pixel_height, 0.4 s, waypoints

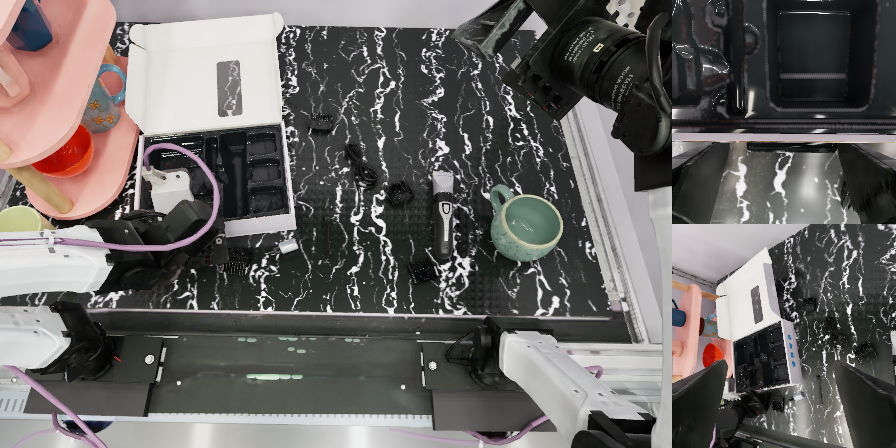R 174 333 373, -30 38 88, 77 64 -1, 86. L -250 704 309, -11 73 68, 99 2 14, 86. Camera 724, 1 90 45, 100 -1 0

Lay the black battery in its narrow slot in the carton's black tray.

R495053392 L193244015502500502460
